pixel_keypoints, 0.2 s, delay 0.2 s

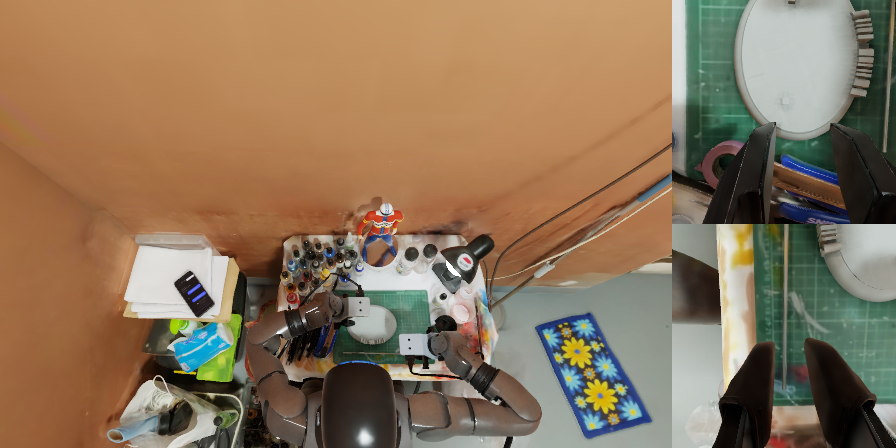R 212 348 970, -36 42 83, 1 -89 45, 18. L 48 266 1008, 46 41 78, 0 89 -46, 30. Camera 1110, -1 -43 -90

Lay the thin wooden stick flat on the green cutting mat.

R606678504580699503579673507 L498623494518651494517620497
